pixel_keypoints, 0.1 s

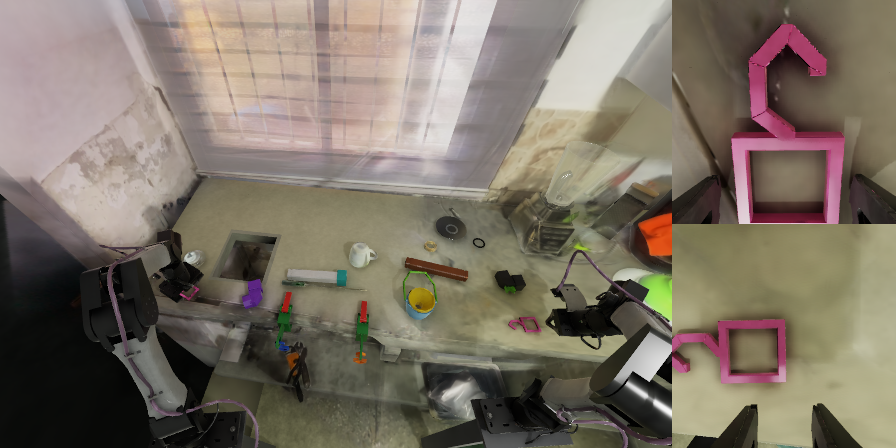R 610 275 810, 0 34 94, 100 0 0, 24. L -481 215 942, -14 58 80, 47 -67 57, 56. Camera 875, 0 -64 -77

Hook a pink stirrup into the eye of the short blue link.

R753645500708647500726647500 L342573497359588491346608504
